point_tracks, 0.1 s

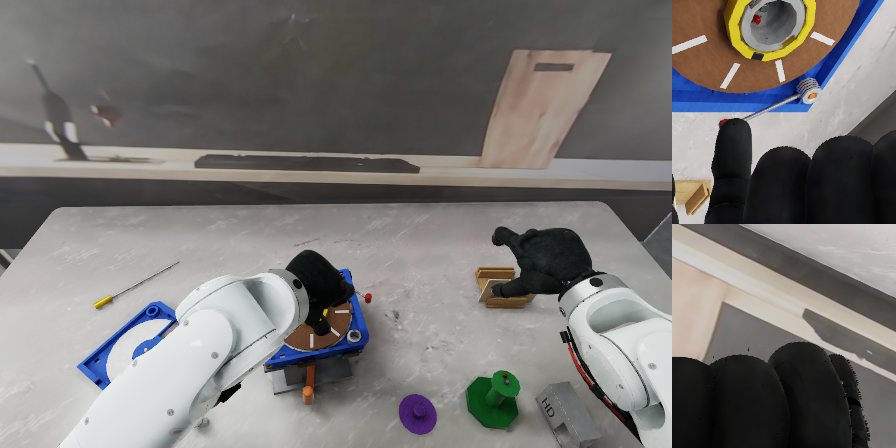R 296 76 621, -37 34 87, -17 89 -42, 67, tips -23 -108 192, -6 -194 204, 2 -129 114, 45 -151 89, 21 -128 75. L -14 149 604, 16 73 66, 30 -67 68, 35, tips -28 137 206, -26 173 194, -16 130 115, -2 131 104, 11 127 97. Camera 711, 1 -72 -70
0: (575.6, 248.5, 0.517)
1: (508.8, 245.1, 0.639)
2: (510.6, 293.2, 0.603)
3: (-0.023, -0.108, 0.192)
4: (-0.006, -0.194, 0.204)
5: (0.002, -0.129, 0.114)
6: (0.045, -0.151, 0.089)
7: (0.021, -0.128, 0.075)
10: (313.1, 266.6, 0.524)
11: (332.6, 300.5, 0.622)
12: (322.1, 328.7, 0.585)
13: (-0.028, 0.137, 0.206)
14: (-0.026, 0.173, 0.194)
15: (-0.016, 0.130, 0.115)
16: (-0.002, 0.131, 0.104)
17: (0.011, 0.127, 0.097)

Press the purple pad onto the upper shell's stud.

0: (576.2, 249.5, 0.518)
1: (509.2, 245.6, 0.640)
2: (511.1, 294.8, 0.602)
10: (359.3, 281.6, 0.523)
11: (374.1, 315.8, 0.618)
12: (358.3, 344.0, 0.581)
13: (-0.028, 0.138, 0.206)
